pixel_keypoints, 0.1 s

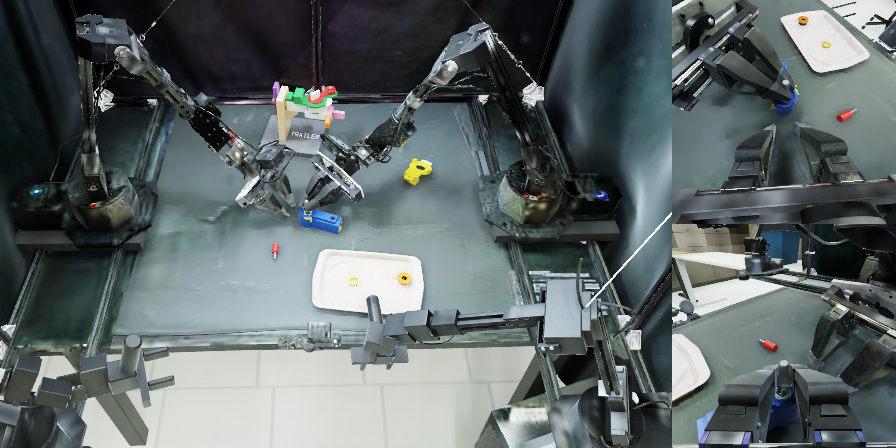R -60 -47 1300, -74 64 -21, -64 -59 49, 8. L -113 -43 1332, 68 67 28, -42 68 -60, 28. Camera 1017, 0 -65 -76

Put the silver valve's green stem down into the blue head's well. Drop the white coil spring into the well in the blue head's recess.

R514421503477475505471467502 L412417500444483498456460501
